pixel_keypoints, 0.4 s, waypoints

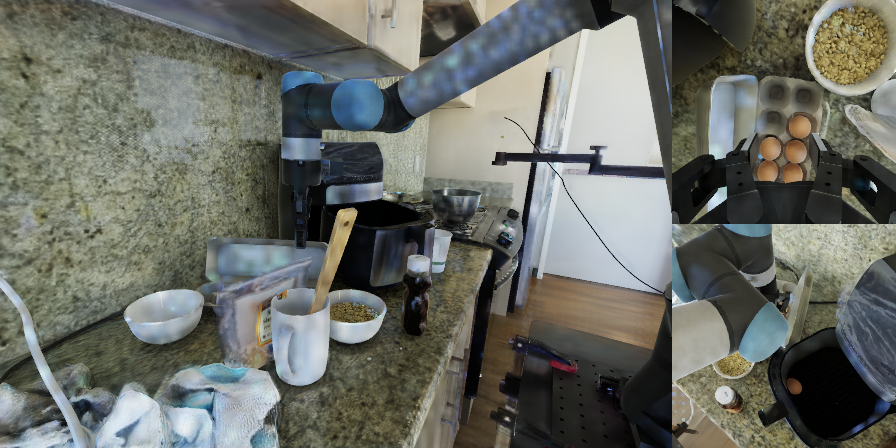R -70 25 662, -3 96 27, 3 27 -96, 46. Camera 357, 1 -97 -25

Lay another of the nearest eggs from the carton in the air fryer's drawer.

R449493499450569498453590490
